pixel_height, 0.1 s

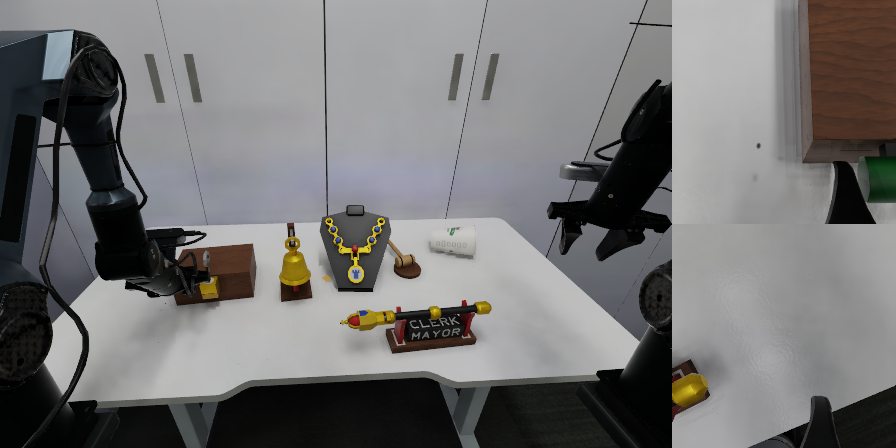R 406 284 431, 8 97 24, 95 0 -31, 48. L -325 435 515, -11 77 63, 99 0 17, 37. Camera 505, 0 48 88, 100 0 0

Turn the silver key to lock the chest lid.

R583248221500500500501 L177281100502501500501
